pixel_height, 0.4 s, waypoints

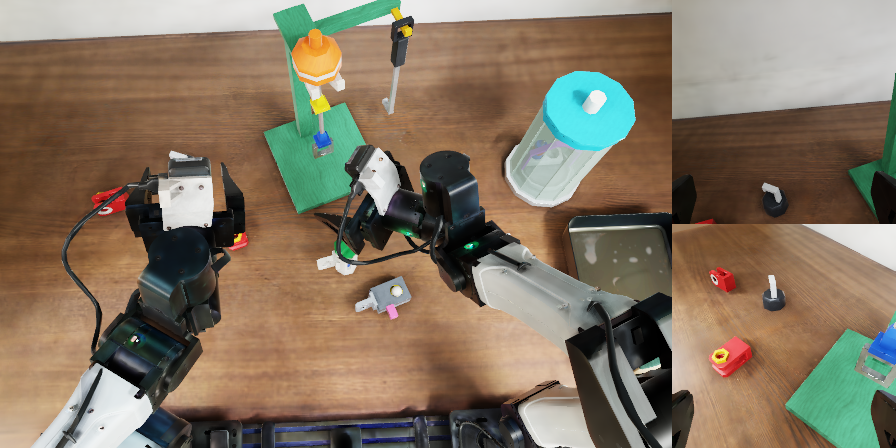R -6 722 330, -82 36 44, 48 2 88, 88. L -191 615 305, -19 19 96, 97 17 15, 87. Camera 890, -1 93 36, 100 1 0

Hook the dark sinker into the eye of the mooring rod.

R303194154501500501500 L187179273500501499501
